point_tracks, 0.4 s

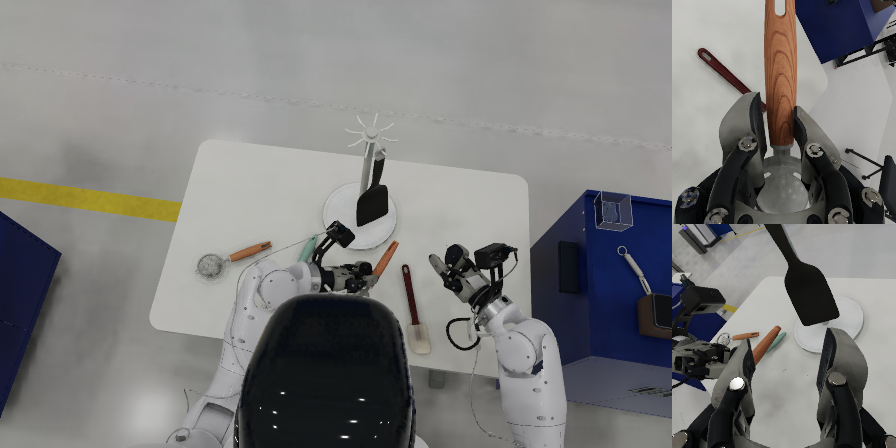R 228 68 1069, -57 -67 47, 76 -23 60, 53. L 83 121 1141, 89 0 46, 45 26 -86, 21. Camera 1292, 0 -41 -91
0: (481.7, 297.2, 1.012)
1: (431.1, 260.2, 1.047)
2: (452.7, 251.3, 1.091)
10: (325.1, 279.4, 1.085)
11: (376.7, 280.0, 1.123)
12: (367.7, 273.8, 1.158)

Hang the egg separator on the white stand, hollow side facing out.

0: (468.1, 286.1, 1.013)
1: (415.4, 252.6, 1.026)
2: (430.2, 245.2, 1.086)
10: (314.6, 267.6, 1.083)
11: (369.2, 265.5, 1.095)
12: (366.9, 263.3, 1.115)
